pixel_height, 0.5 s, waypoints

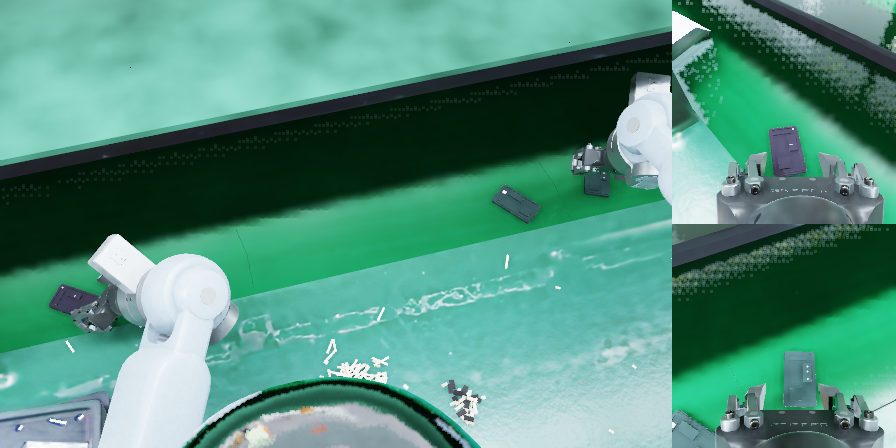R 404 997 696, 6 90 42, 99 1 -16, 57. L -351 999 485, -62 71 34, 48 0 88, 58. Camera 1021, 0 85 52, 100 0 0

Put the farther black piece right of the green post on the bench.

R597173021499502500499 L089296019501497500499
